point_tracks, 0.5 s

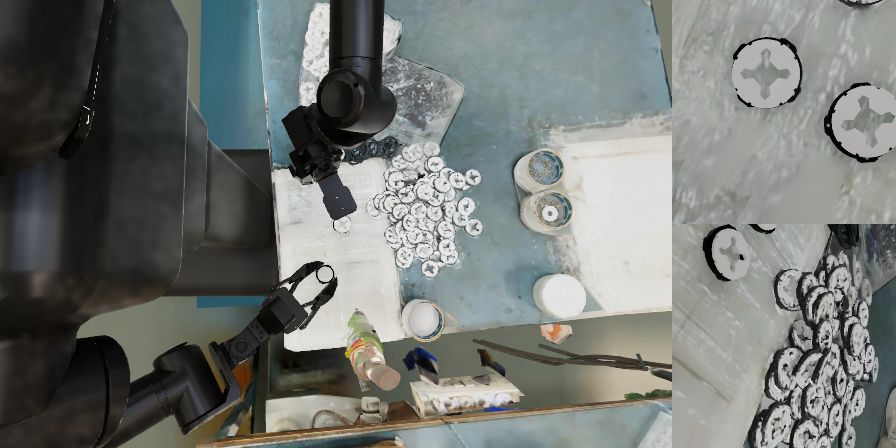R -23 107 790, 65 -52 56, 66 75 -8, 37. L -38 -109 807, 0 8 100, -90 43 -4, 35. Camera 837, 0 -9 -100
0: (284.1, 311.0, 0.723)
1: (316.4, 264.2, 0.792)
2: (334.1, 284.5, 0.787)
10: (315.5, 159.3, 0.687)
11: (307.0, 178.9, 0.806)
12: (329.8, 168.2, 0.808)

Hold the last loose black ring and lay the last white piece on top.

0: (275.9, 273.5, 0.727)
1: (309.1, 231.0, 0.796)
2: (323.7, 246.7, 0.793)
10: (315.7, 169.1, 0.667)
11: (310.1, 188.2, 0.785)
12: (327.6, 176.7, 0.788)
